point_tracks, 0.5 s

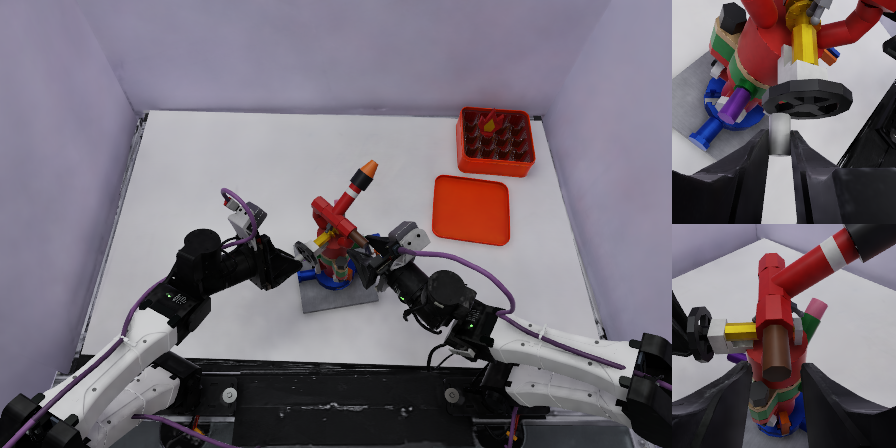R 46 40 825, -65 -66 37, 76 -55 35, 34. L -81 71 866, 80 -31 52, 60 29 -75, 14. Camera 965, 0 -51 -86
0: (408.5, 293.5, 0.781)
1: (350.3, 254.6, 0.816)
2: (372.4, 237.5, 0.835)
10: (235.9, 285.8, 0.804)
11: (298.1, 264.8, 0.853)
12: (288.6, 258.5, 0.879)

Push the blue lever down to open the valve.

0: (425.6, 311.4, 0.757)
1: (373.1, 274.1, 0.832)
2: (398.0, 262.2, 0.849)
10: (235.8, 286.1, 0.804)
11: (296.1, 263.8, 0.858)
12: (290.5, 260.1, 0.873)
